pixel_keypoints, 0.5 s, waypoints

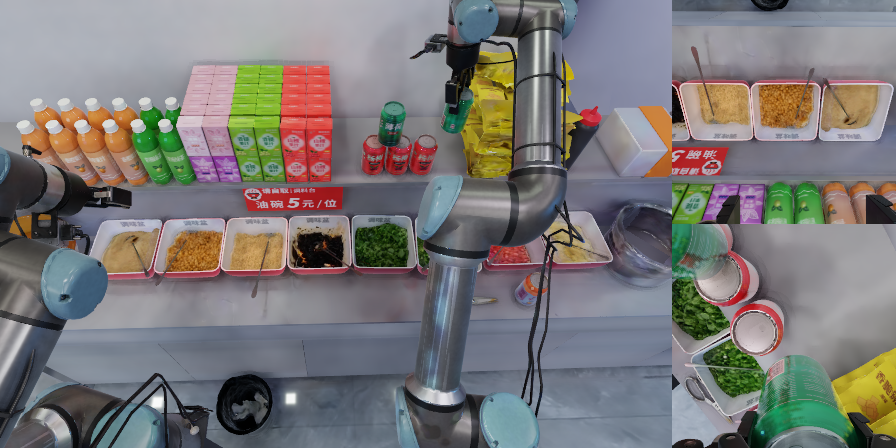R 318 -311 1052, 16 65 74, 51 -70 50, 66. L -444 -39 778, -3 9 100, -100 3 -3, 88. Camera 1170, 2 -57 -82

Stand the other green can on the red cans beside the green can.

R628254485619331491630310482
